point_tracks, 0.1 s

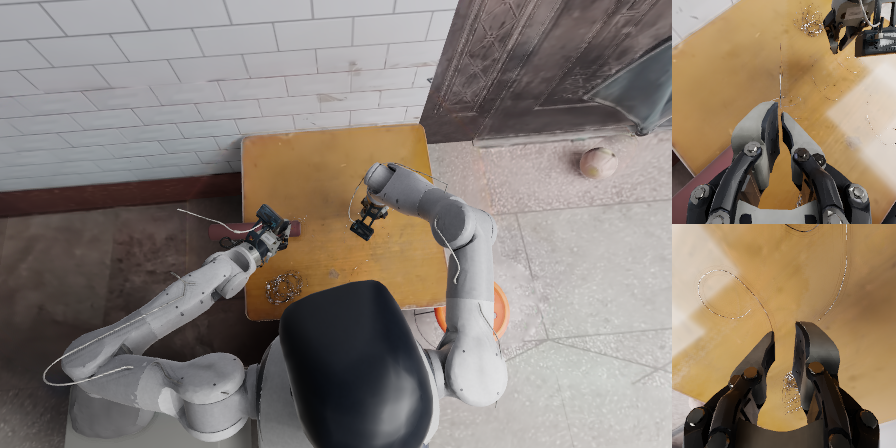R 118 -28 1343, -8 37 92, -82 -56 16, 15. L -135 6 1152, 59 -50 64, 75 62 -21, 1. Camera 1327, -1 -30 -95
0: (377.5, 200.4, 1.232)
1: (375.6, 218.6, 1.340)
2: (367.0, 212.8, 1.346)
10: (259.1, 248.5, 1.075)
11: (291.5, 228.4, 1.150)
12: (286.2, 223.9, 1.154)

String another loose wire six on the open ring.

0: (379.2, 202.4, 1.239)
1: (379.0, 219.2, 1.349)
2: (369.7, 214.2, 1.354)
10: (259.1, 248.5, 1.075)
11: (291.4, 228.3, 1.150)
12: (286.3, 223.9, 1.154)
